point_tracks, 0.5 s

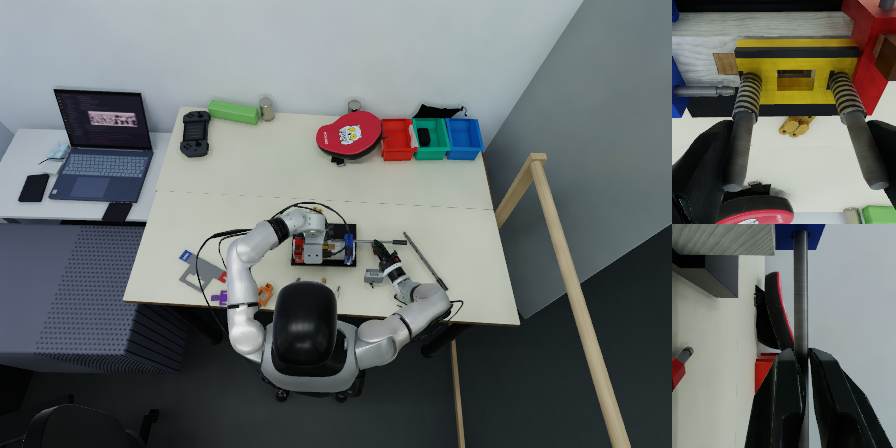R 122 60 1159, -49 -77 41, 1 -47 -88, 8. L -61 36 1105, -2 23 97, -100 -2 -2, 70. Camera 1126, 2 -48 -88
0: (397.5, 276.0, 1.110)
1: (375.4, 245.5, 1.171)
2: (376.3, 241.7, 1.146)
10: (313.9, 227.2, 0.988)
11: (299.9, 235.9, 1.104)
12: (330.7, 236.6, 1.106)

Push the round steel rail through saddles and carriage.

0: (393.4, 276.3, 1.111)
1: (371.4, 245.2, 1.167)
2: (372.2, 242.4, 1.150)
10: (314.0, 227.2, 0.988)
11: (307.0, 236.1, 1.104)
12: (323.7, 236.5, 1.105)
